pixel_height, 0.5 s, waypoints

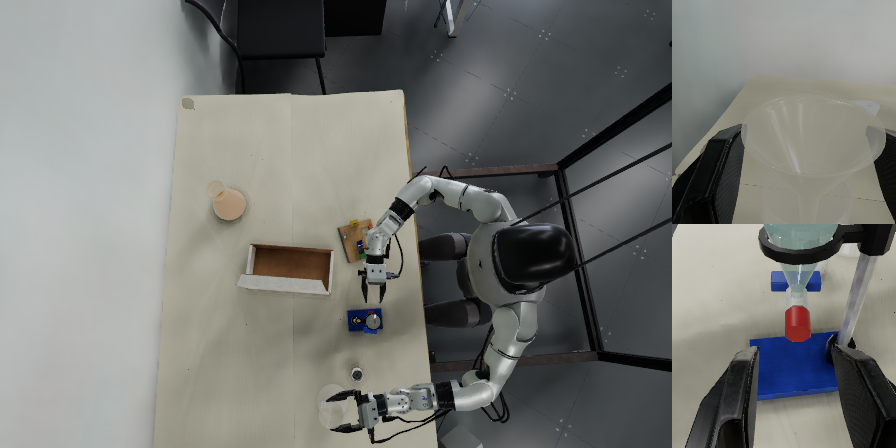R 104 1050 55, -3 35 -94, -100 1 4, 35. L -9 985 -226, -99 1 -14, -14 -1 99, 59. Camera 1143, 0 97 25, 100 0 0

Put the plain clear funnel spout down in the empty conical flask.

R373299093500501500501 L333413150500500499488
